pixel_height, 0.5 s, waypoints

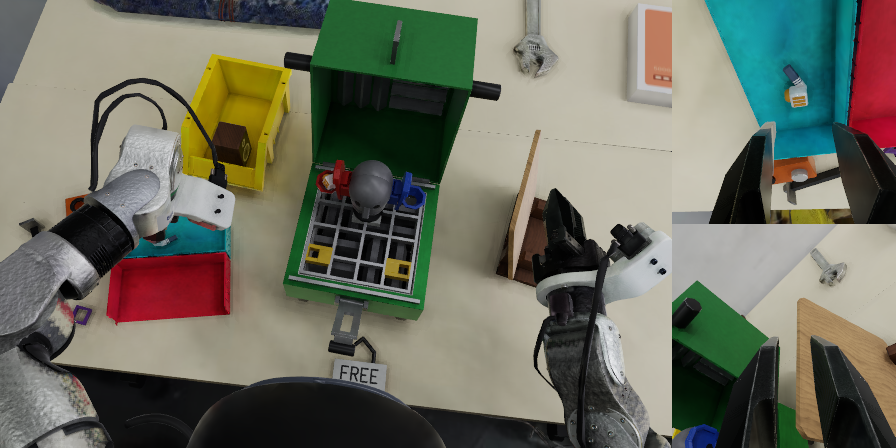R 232 493 238, 12 16 98, 69 69 -20, 14. L -228 620 268, -25 97 0, -9 -2 -100, 30. Camera 683, 0 92 40, 100 0 0

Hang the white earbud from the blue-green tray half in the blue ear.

R559204190500500500499 L162237018500494500501
